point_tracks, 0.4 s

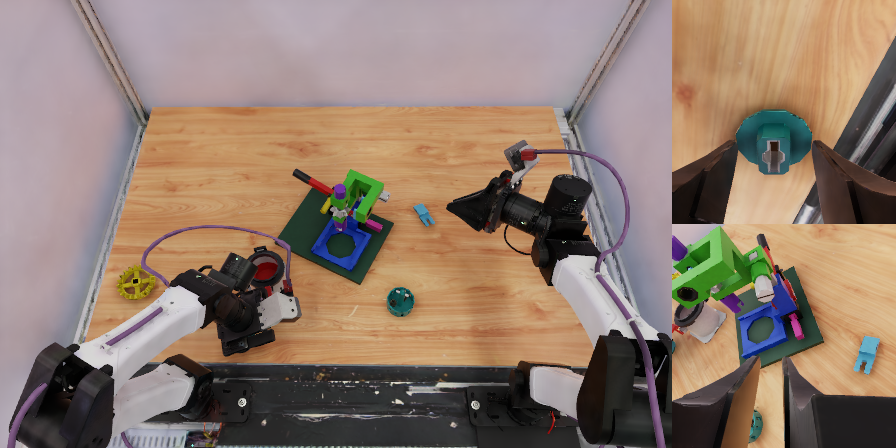R 226 -39 884, -77 -43 48, 63 -37 68, 19. L -186 223 955, 27 44 86, 24 83 -50, 56. Camera 954, -2 -52 -86
0: (518.4, 231.2, 0.827)
1: (452.3, 206.6, 0.871)
2: (461.9, 199.5, 0.897)
10: (214.3, 318.8, 0.853)
11: (246.4, 353.0, 0.936)
12: (241.1, 317.2, 0.974)

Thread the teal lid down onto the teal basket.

0: (518.3, 231.2, 0.827)
1: (452.3, 206.6, 0.871)
2: (461.8, 199.6, 0.897)
10: (214.6, 318.4, 0.853)
11: (246.6, 351.4, 0.938)
12: (241.5, 317.6, 0.974)
